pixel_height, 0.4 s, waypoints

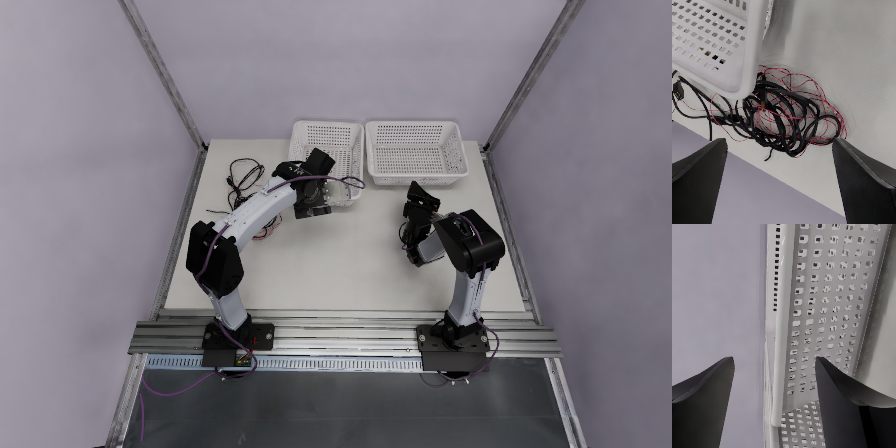R 261 857 620, 37 8 93, 5 99 -10, 57. L -102 788 539, 3 89 46, 17 45 -88, 70. Camera 972, 0 87 50, 100 0 0

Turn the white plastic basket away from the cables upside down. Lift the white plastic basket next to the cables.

R415191119507503505499 L314197160500520513499
